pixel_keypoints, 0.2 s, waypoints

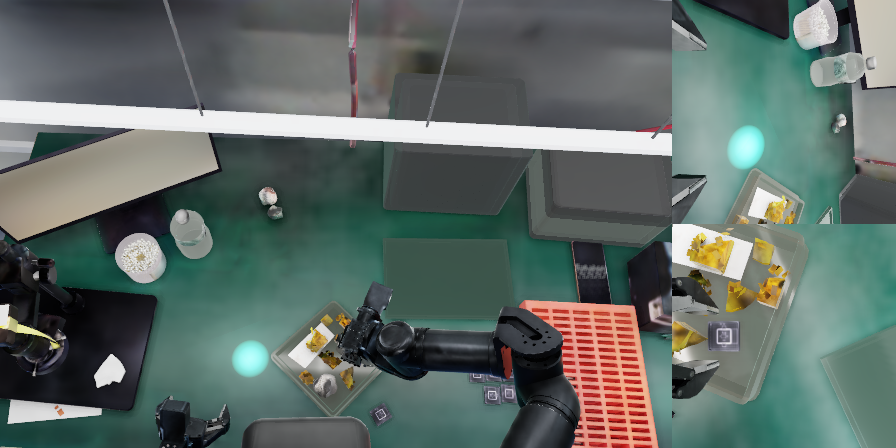R 46 298 1340, -1 42 91, 91 38 -17, 48. L -283 368 1236, 11 -46 88, 99 14 -5, 107. Camera 1383, 2 -42 -91

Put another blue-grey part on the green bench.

R522676504507686503533703504
